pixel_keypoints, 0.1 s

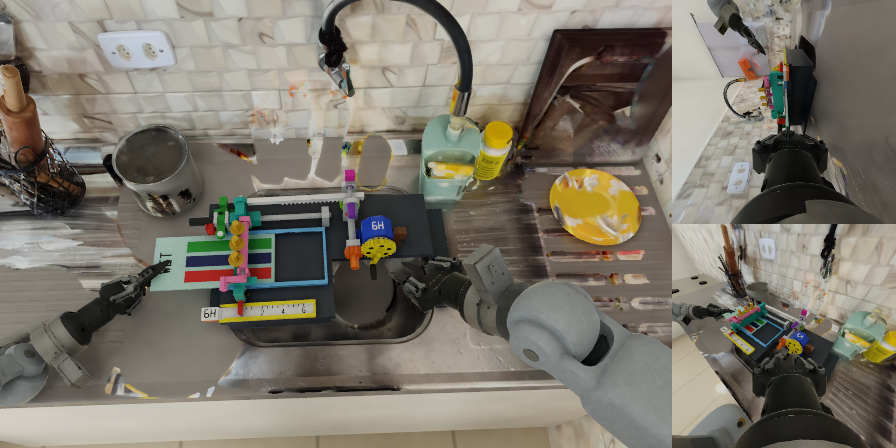R 102 73 846, -49 -15 86, 76 -57 33, 26. L -314 75 962, 75 -58 31, -1 46 89, 4. Camera 952, 0 -48 -88

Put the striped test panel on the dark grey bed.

R612596500551581499573554501 L276625498334566496332560501
